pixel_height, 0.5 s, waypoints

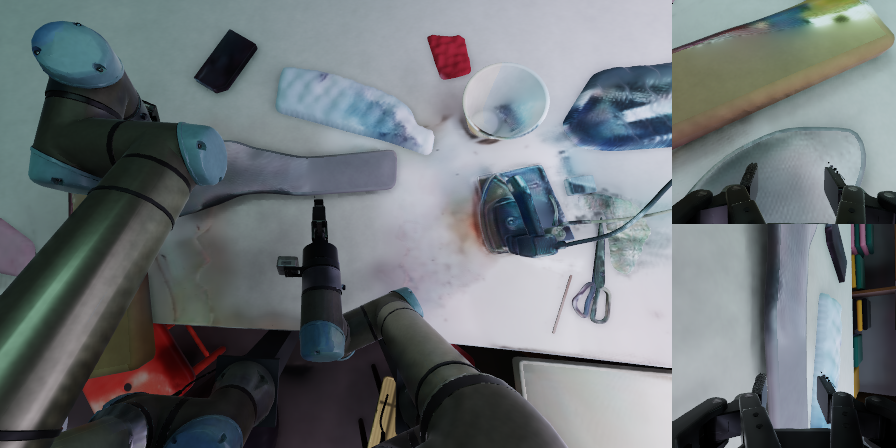R -54 611 106, -7 52 85, 4 -85 52, 46. L -446 555 241, -42 91 3, 25 9 96, 58. Camera 692, -2 99 12, 100 2 0

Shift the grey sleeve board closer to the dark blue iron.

R329210096500500500501 L141186146557500478499
